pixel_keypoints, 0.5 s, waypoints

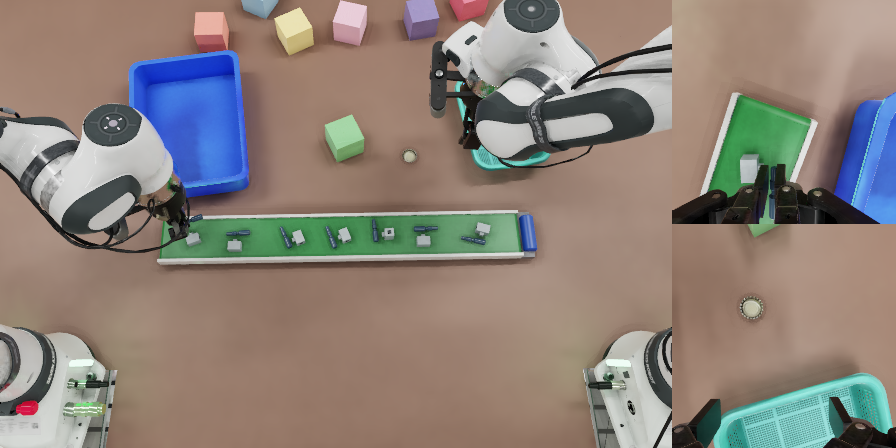R 243 -197 1042, -2 22 98, 6 -97 22, 86. L -288 -6 1032, -1 35 94, -35 -88 32, 8. Camera 1038, -2 -34 -94

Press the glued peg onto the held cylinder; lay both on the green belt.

R715251496682341490702281496 L328459505346489504349503506
